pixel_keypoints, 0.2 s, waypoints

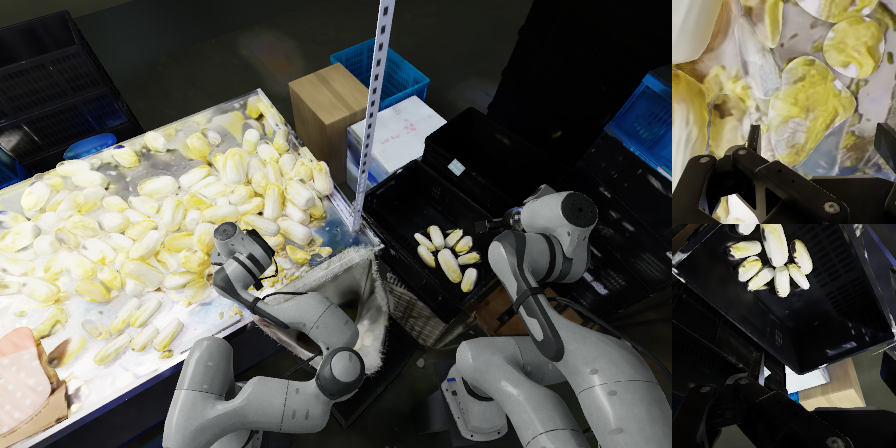R 442 9 1012, -3 10 99, -100 7 -4, 87. L -304 199 1302, 2 53 85, 66 63 -41, 87. Camera 1242, -3 -53 -84

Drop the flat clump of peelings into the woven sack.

L408562504424600503408570503
